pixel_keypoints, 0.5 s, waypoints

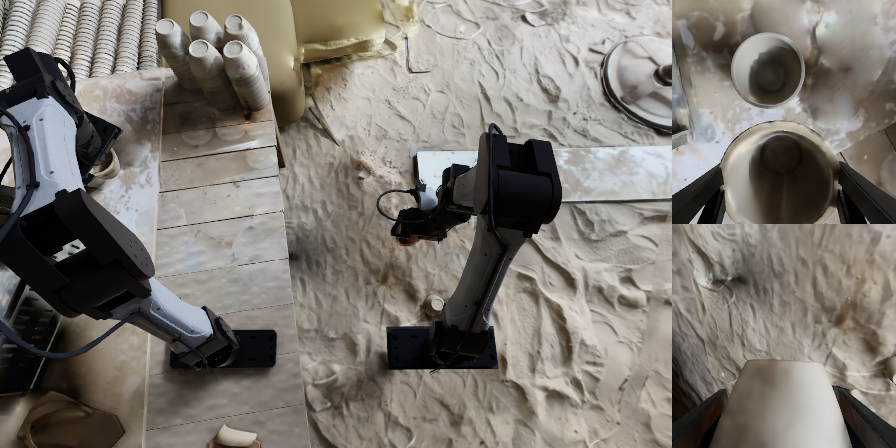R 175 21 988, -45 27 85, 89 10 44, 67. L -449 -122 738, -31 16 94, 38 -88 28, 68. Camera 1294, 0 -30 -95

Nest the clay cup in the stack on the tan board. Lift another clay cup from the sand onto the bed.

R580471444530487437555508437 L233364492264374491241430491
